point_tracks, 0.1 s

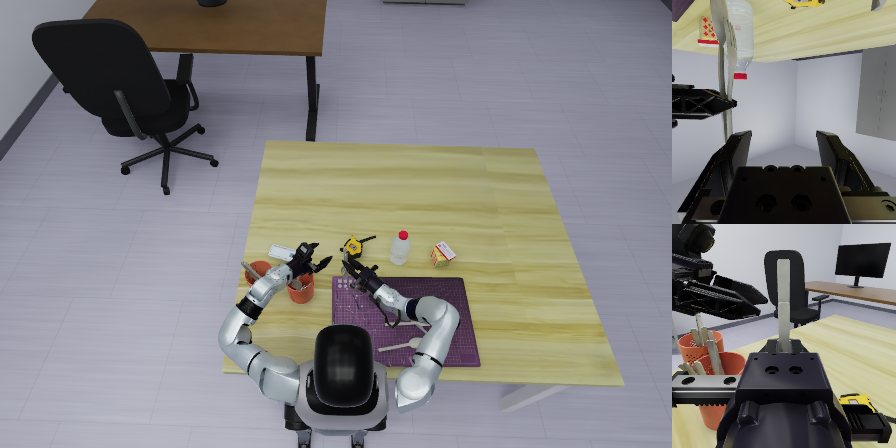R 31 111 1126, -72 -57 39, 69 -59 41, 9. L -39 82 1116, 71 -39 59, -68 -59 43, 56. Camera 1184, 1 -57 -82
0: (377.1, 287.2, 1.079)
1: (343.0, 264.5, 1.120)
2: (349.6, 258.4, 1.132)
10: (291.2, 270.5, 1.045)
11: (314.4, 243.9, 1.132)
12: (331.5, 259.9, 1.100)

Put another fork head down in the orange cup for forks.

0: (377.0, 287.3, 1.079)
1: (344.0, 263.6, 1.122)
2: (348.6, 259.3, 1.130)
10: (303.5, 263.8, 1.029)
11: (329.6, 240.3, 1.115)
12: (345.3, 258.2, 1.080)
